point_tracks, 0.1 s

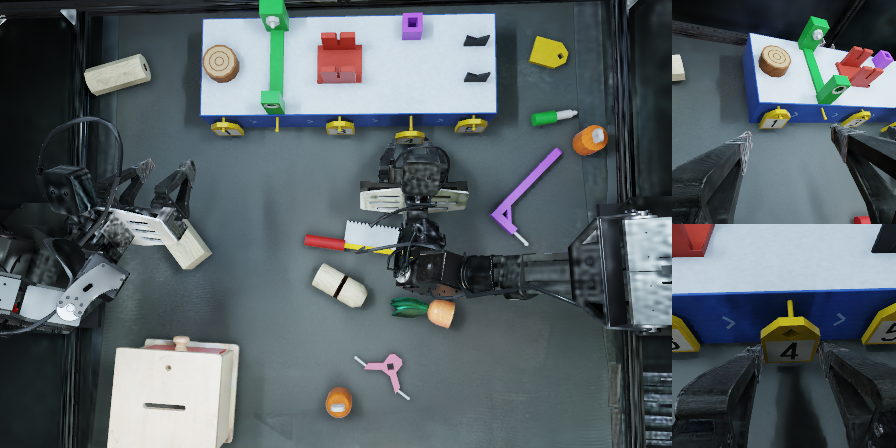R 111 -120 831, 2 -88 48, 100 0 -5, 41. L -221 -75 723, 33 -79 51, 90 9 -44, 61. Camera 868, -6 -8 -99
0: (413.6, 213.7, 0.773)
1: (389.6, 144.7, 0.832)
2: (430.0, 144.4, 0.830)
10: (119.2, 240.8, 0.662)
11: (191.7, 168.1, 0.706)
12: (144.6, 165.5, 0.741)

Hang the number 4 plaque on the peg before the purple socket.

0: (413.7, 208.9, 0.775)
1: (393.4, 140.5, 0.834)
2: (427.1, 140.2, 0.832)
10: (119.2, 240.9, 0.662)
11: (191.7, 168.1, 0.706)
12: (144.5, 165.5, 0.741)
